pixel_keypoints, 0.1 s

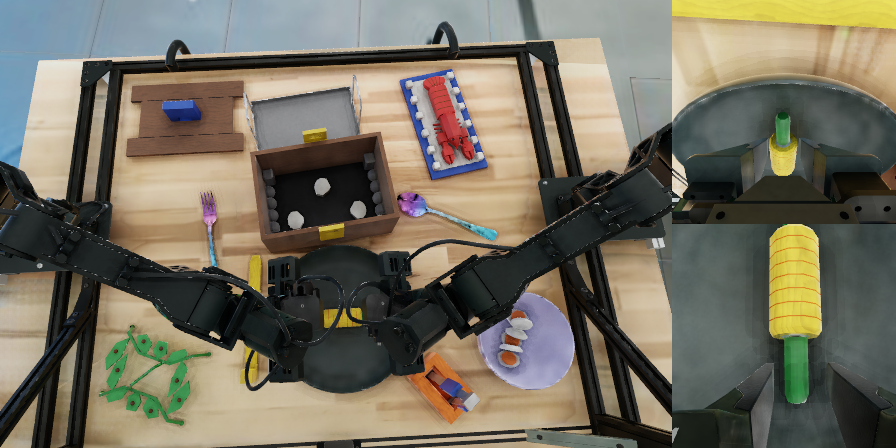R 72 155 692, -48 27 84, -5 -96 28, 29. L -49 160 685, 50 22 84, -6 -96 28, 29. Camera 748, 0 -27 -96

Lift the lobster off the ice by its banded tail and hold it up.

R598603473553643477549595479 L425625430472605443474656439
